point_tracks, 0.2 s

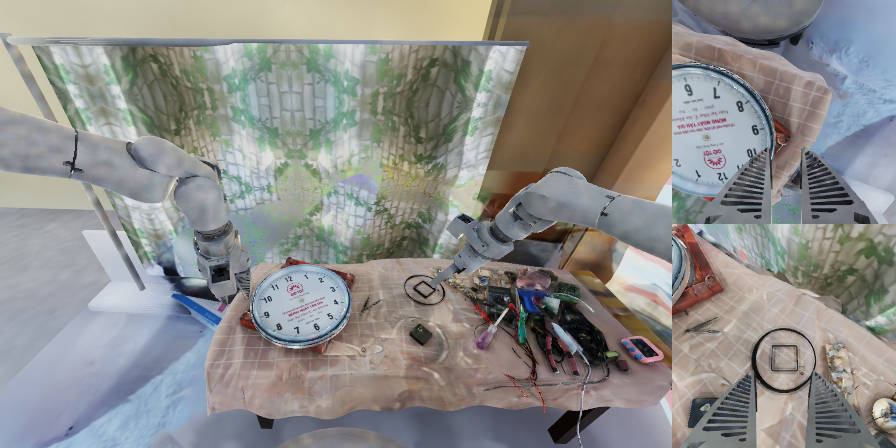R 317 160 811, -26 58 77, 79 -32 51, 71. L -247 180 673, -8 72 69, -94 18 -29, 39. Base. Camera 674, 1 -84 -55
0: (467.4, 257.9, 0.719)
1: (432.7, 284.0, 0.788)
2: (450.7, 271.1, 0.834)
10: (226.4, 267.4, 0.589)
11: (223.8, 299.8, 0.664)
12: (248.6, 293.7, 0.681)
base: (0.000, 0.000, 0.000)

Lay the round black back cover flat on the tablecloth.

0: (467.7, 257.9, 0.718)
1: (432.8, 284.1, 0.787)
2: (451.1, 271.1, 0.834)
10: (226.4, 267.4, 0.590)
11: (223.5, 299.9, 0.664)
12: (248.8, 293.7, 0.681)
base: (0.000, 0.000, 0.001)
